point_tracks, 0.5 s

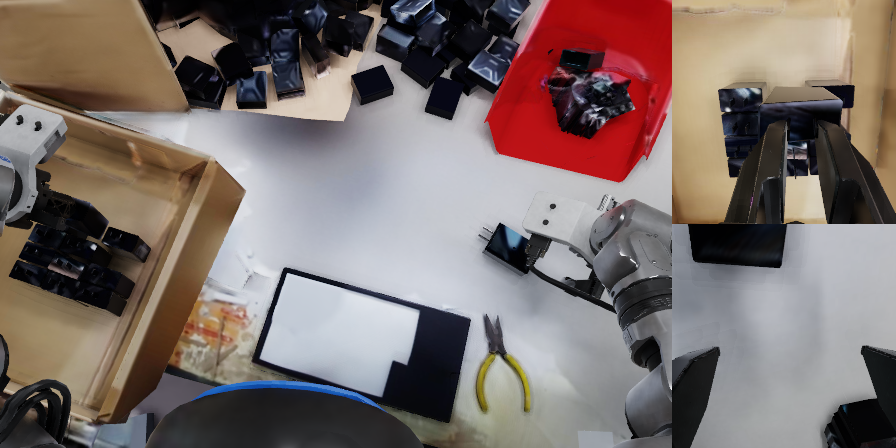R 307 39 730, 7 19 98, 45 -88 13, 81. L -308 -20 653, 12 12 99, 94 31 -15, 15. Camera 753, 0 -33 -94
0: (619.0, 239.5, 0.613)
1: (564.5, 290.7, 0.724)
2: (596.1, 219.4, 0.737)
10: (-14.0, 186.0, 0.534)
11: (75.2, 210.9, 0.650)
12: (48.5, 201.5, 0.655)

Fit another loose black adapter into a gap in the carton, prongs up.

0: (622.4, 239.1, 0.611)
1: (567.4, 290.1, 0.723)
2: (600.5, 218.2, 0.735)
10: (-15.0, 187.1, 0.542)
11: (63.8, 209.3, 0.660)
12: (48.1, 204.2, 0.662)
